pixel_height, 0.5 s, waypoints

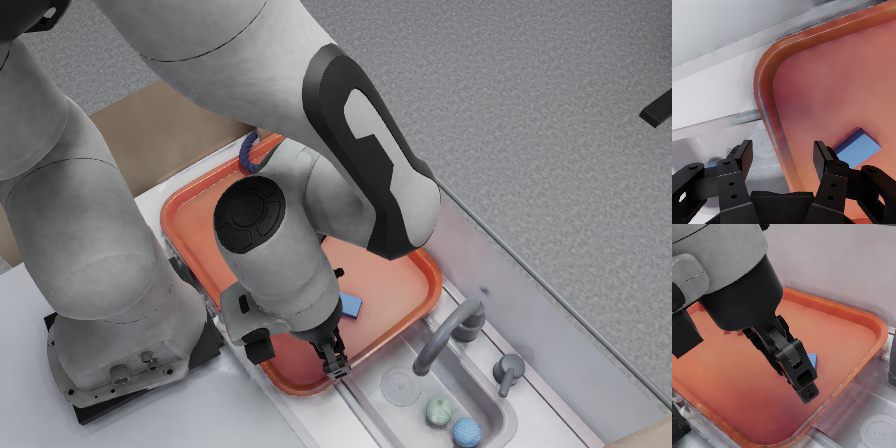R -4 765 257, 22 97 -4, -32 11 94, 54. Camera 845, 0 87 50, 100 0 0

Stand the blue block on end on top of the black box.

R322299083508551503501
